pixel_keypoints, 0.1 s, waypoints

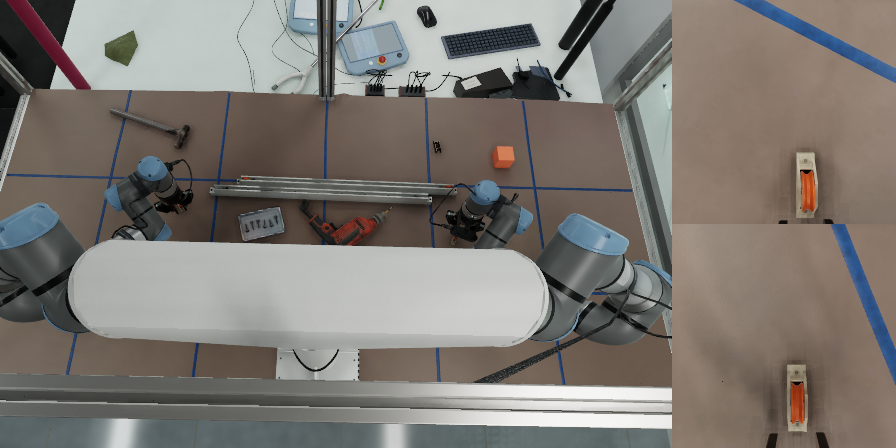R 442 17 1682, -2 36 93, -93 -36 12, 28. L -560 -54 1690, -2 37 93, 90 -40 18, 28. Camera 1598, 2 -36 -93

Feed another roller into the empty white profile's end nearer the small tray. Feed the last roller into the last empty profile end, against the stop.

R631489504630513503614503504 L337457504354474504340483503
